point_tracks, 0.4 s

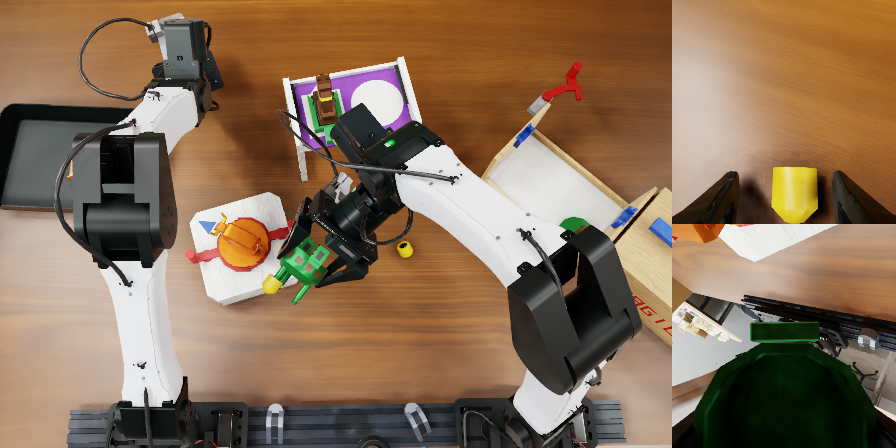R -44 55 762, -67 63 39, 74 59 31, 64. L -268 -276 1019, -27 -41 87, 93 -35 13, 47. Camera 903, 0 -30 -95
0: (364.9, 207.9, 0.715)
1: (278.7, 247.1, 0.749)
2: (326.6, 283.1, 0.775)
10: (189.6, 82.9, 0.914)
11: (204.3, 64.0, 1.023)
12: (168.1, 75.8, 1.015)

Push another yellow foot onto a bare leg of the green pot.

0: (365.0, 207.9, 0.715)
1: (282.6, 249.9, 0.751)
2: (323.3, 280.6, 0.773)
10: (189.7, 83.1, 0.915)
11: (195.4, 67.5, 1.021)
12: (179.8, 72.5, 1.018)
